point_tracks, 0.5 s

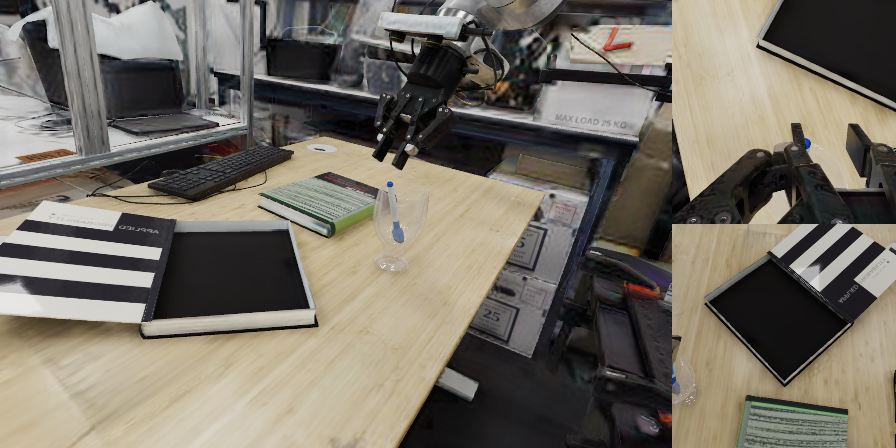R 80 -100 628, -49 87 4, -63 -38 67, 36. Camera 359, 10 -90 -42
0: (429.9, 85.7, 0.624)
1: (403.6, 162.0, 0.610)
2: (376.8, 151.7, 0.647)

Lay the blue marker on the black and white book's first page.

0: (438.7, 87.7, 0.622)
1: (413.4, 165.1, 0.610)
2: (385.9, 154.5, 0.648)
